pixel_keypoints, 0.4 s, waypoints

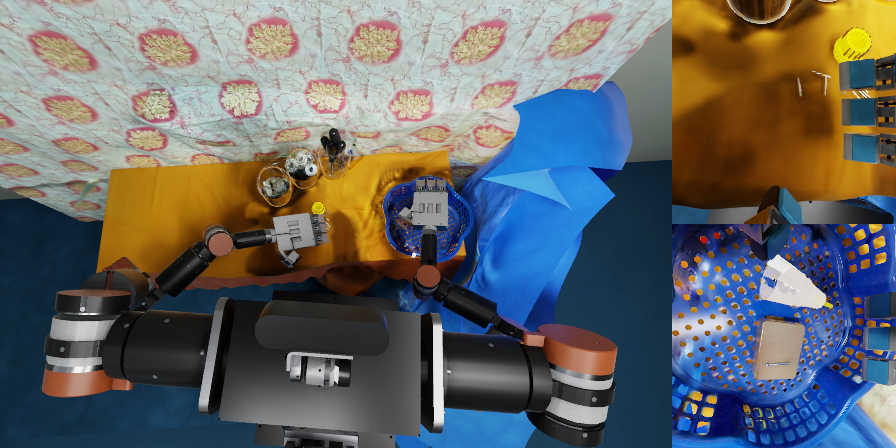R 274 -34 1216, 15 36 92, -64 74 -19, 96, tips -100 -48 145, -135 -162 144, -107 -179 141, -78 -195 139. L -119 81 1187, -29 21 93, 69 -63 35, 55, tips -102 59 139, -108 130 141, -80 143 138, -50 153 133. Camera 1238, 0 -31 -95

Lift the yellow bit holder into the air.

R582462500591465501569506499t500500500i500501500m500501500r500501500 L496483557485467542472495547t500501500i500500500m500500500r500499500
